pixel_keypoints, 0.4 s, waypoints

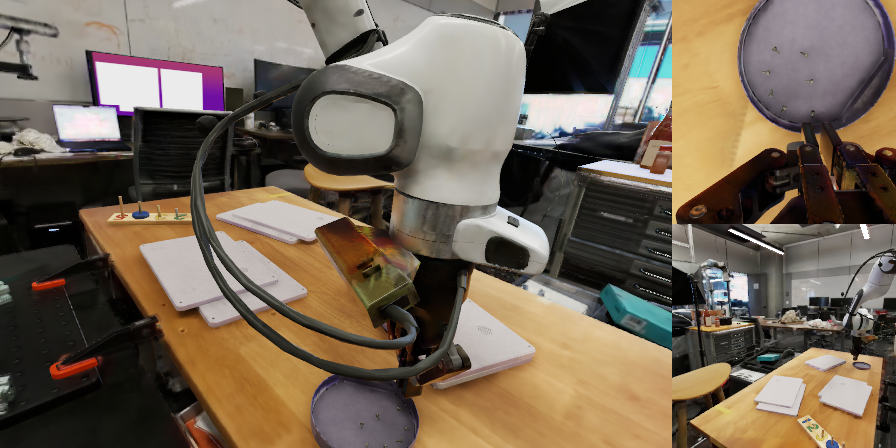R 81 172 386, -6 93 36, -30 -36 88, 7. Camera 333, 8 -94 -34

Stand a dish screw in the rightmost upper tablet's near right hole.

R593599534581754522568722530
